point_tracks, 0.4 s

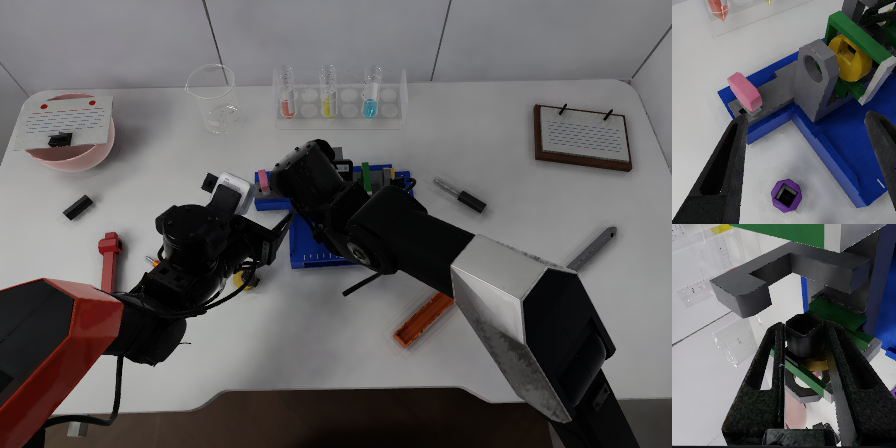R -16 -57 693, -14 -34 93, -3 94 34, 21. L -99 -23 675, 44 -57 69, 88 42 -22, 67. Camera 696, 0 -46 -89
0: (336.7, 210.6, 0.581)
1: (325.6, 171.8, 0.686)
2: (325.0, 198.6, 0.700)
10: (215.7, 259.9, 0.592)
11: (293.2, 220.6, 0.666)
12: (242.0, 195.7, 0.685)

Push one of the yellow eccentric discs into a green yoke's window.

0: (336.9, 210.5, 0.581)
1: (325.9, 167.3, 0.684)
2: (325.1, 202.8, 0.702)
10: (215.6, 259.9, 0.592)
11: (293.1, 220.5, 0.666)
12: (241.9, 195.7, 0.685)
